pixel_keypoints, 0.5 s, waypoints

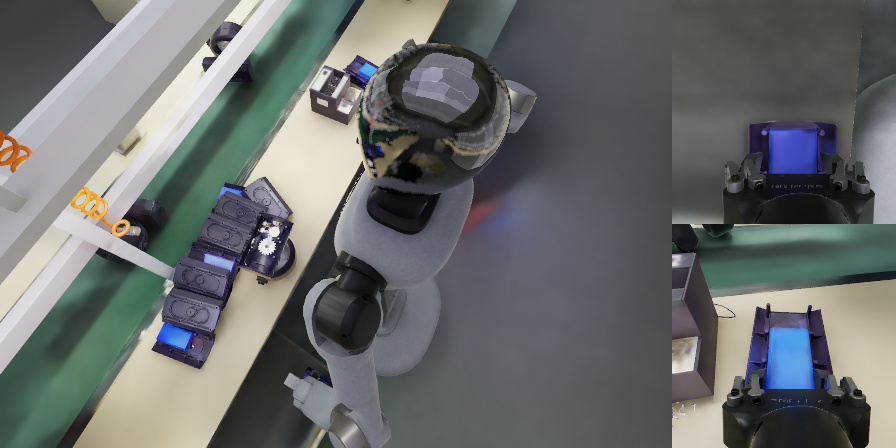R 158 -599 1409, -59 -17 79, 60 -75 29, 55. L -105 629 1375, -8 32 95, 48 -82 31, 70. Camera 1911, 0 -35 -93

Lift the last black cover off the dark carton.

R560272502533291500545269503 L474743503478727499471748506
